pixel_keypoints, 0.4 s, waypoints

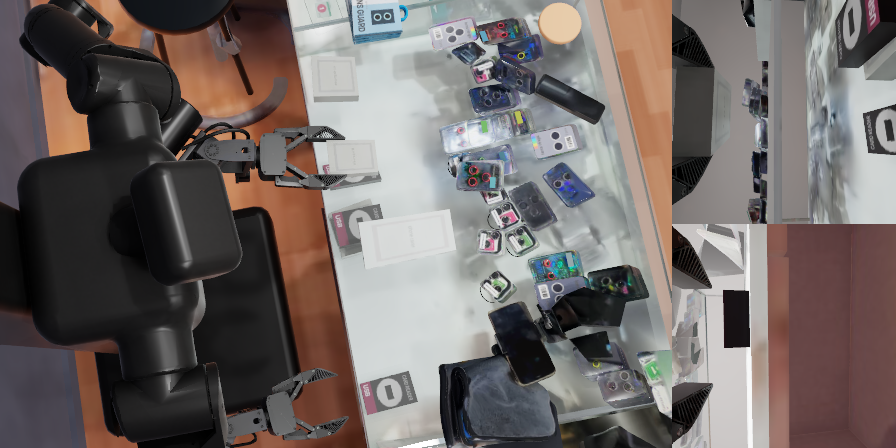R 12 347 1686, 93 -20 31, -26 -95 15, 82. L 13 -125 1591, 98 0 18, -3 -99 16, 68. Camera 1768, 0 -17 -99

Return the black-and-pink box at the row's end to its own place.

R460791508522802507509733507 L480476485540445485544501486
